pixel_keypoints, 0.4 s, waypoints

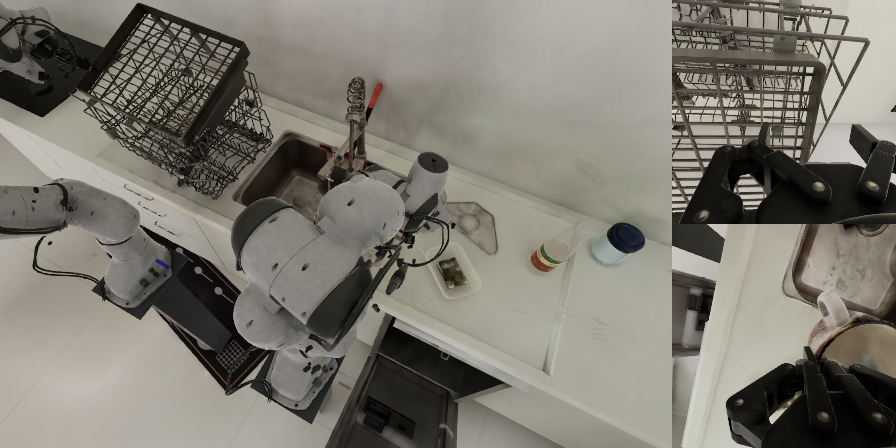R 207 35 1098, -1 49 87, 16 -86 49, 6. L -764 -477 1128, 22 6 97, -88 -41 22, 89. Camera 1370, 0 -51 -86

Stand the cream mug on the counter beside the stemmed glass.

R585499562578532557578525553 L213236500237258501265277499
